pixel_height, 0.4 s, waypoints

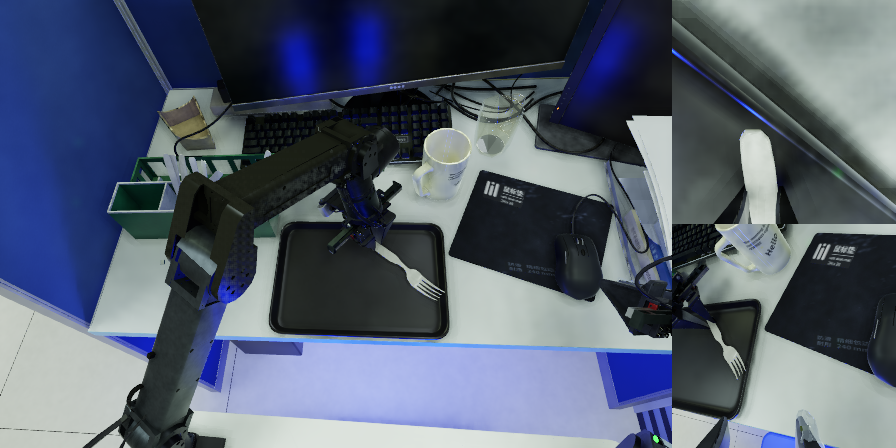R 295 519 190, -42 59 69, 87 49 11, 30. L 9 707 359, 18 97 -18, 72 0 70, 14. Camera 723, -8 87 49, 100 9 0

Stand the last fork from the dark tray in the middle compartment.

R618288204500500500499 L376230067501501500486
